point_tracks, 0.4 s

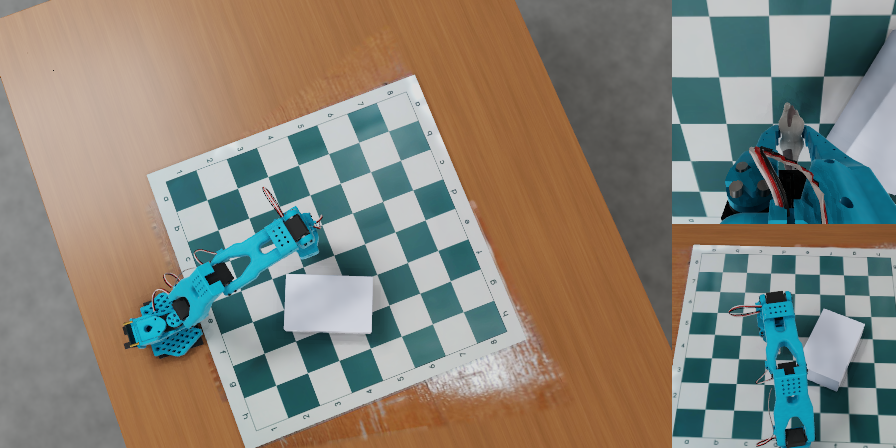R -55 20 1457, 2 15 99, 36 92 -14, 18. Camera 1498, 0 -17 -99
0: (298.4, 225.8, 1.339)
1: (299.0, 225.8, 1.460)
2: (307.0, 246.6, 1.455)

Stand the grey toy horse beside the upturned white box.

0: (303.6, 232.9, 1.360)
1: (304.1, 233.2, 1.481)
2: (311.7, 251.5, 1.476)
